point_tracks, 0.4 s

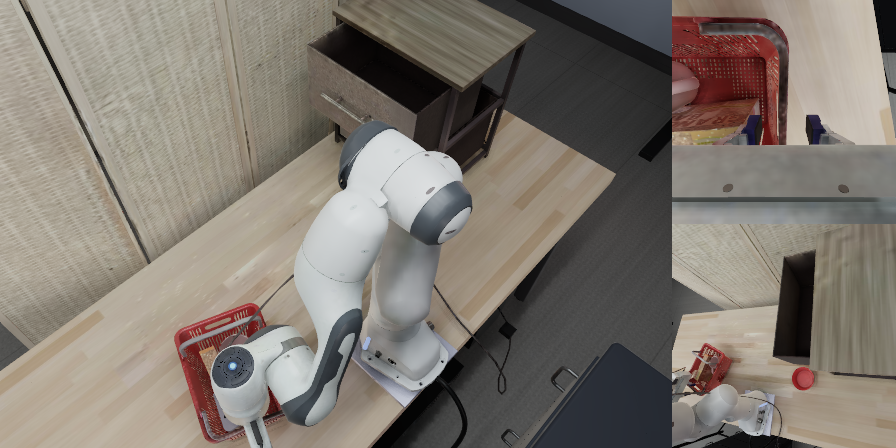R -168 407 1144, 0 59 81, 40 74 -54, 45. Camera 1315, 0 -59 -81
0: (246.4, 403.6, 1.047)
1: (248.9, 408.1, 1.161)
2: (259.1, 437.6, 1.127)

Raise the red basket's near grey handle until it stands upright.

0: (246.4, 403.6, 1.047)
1: (250.6, 413.1, 1.155)
2: (257.3, 432.3, 1.133)
